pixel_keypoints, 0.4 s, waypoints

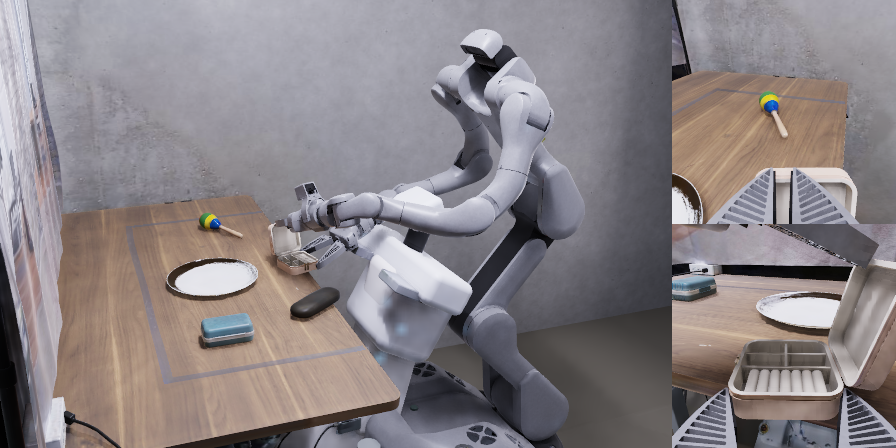R -79 107 2094, -75 51 -42, -61 -28 74, 91. L -164 -3 2061, -56 10 82, 80 -20 57, 12. Camera 834, 0 -94 -34

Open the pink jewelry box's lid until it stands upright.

R503518498484556500465541497 L472499478465500489435511468
